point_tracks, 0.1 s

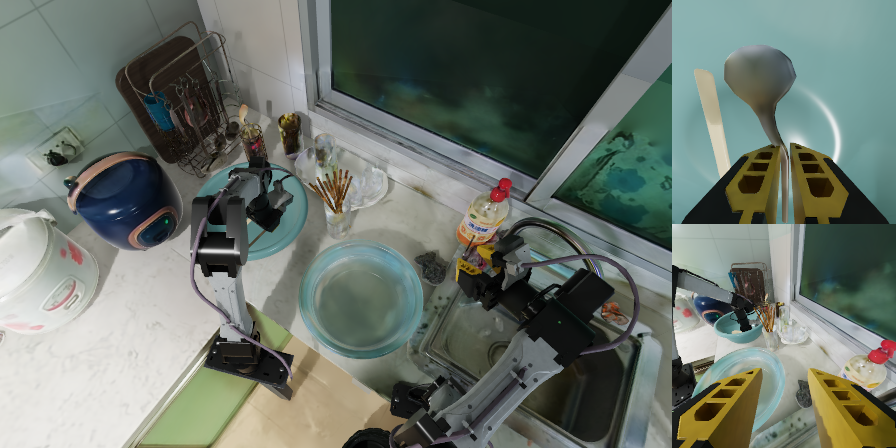R 255 63 697, -51 -58 64, 85 -45 26, 45. L -200 3 1114, 5 46 89, 80 51 -31, 7. Camera 981, -1 -51 -86
0: (525.8, 303.8, 0.620)
1: (459.1, 266.2, 0.688)
2: (485.4, 249.7, 0.706)
10: (259.7, 204.8, 1.007)
11: (272.4, 227.5, 1.109)
12: (265.7, 222.8, 1.118)

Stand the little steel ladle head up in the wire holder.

0: (525.8, 303.8, 0.620)
1: (459.0, 266.3, 0.688)
2: (485.4, 249.6, 0.706)
10: (257.0, 199.1, 0.981)
11: (269.5, 222.0, 1.084)
12: (264.4, 218.5, 1.091)
